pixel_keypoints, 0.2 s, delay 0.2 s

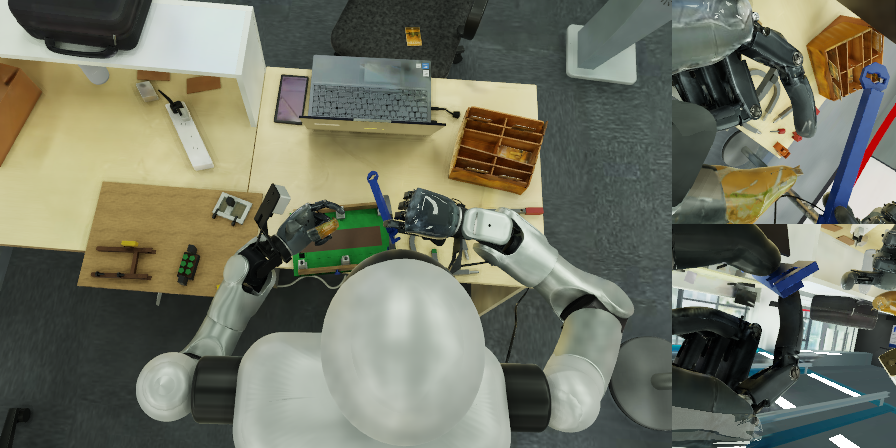R 107 4 1040, -71 -4 70, -68 -22 -70, 12, tips 29 114 123, 18 133 132, 2 107 74, -19 110 78, -39 109 74. L 5 -14 1057, 93 7 -37, -33 62 -72, 24, tips 55 -113 114, 57 -144 129, 28 -105 67, 7 -114 72, -12 -119 68. Camera 1323, 0 -33 -94

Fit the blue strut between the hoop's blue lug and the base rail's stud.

R588525538541506525536505533t500500500i500500500 L458496542499482524508470533t500499499i500500500
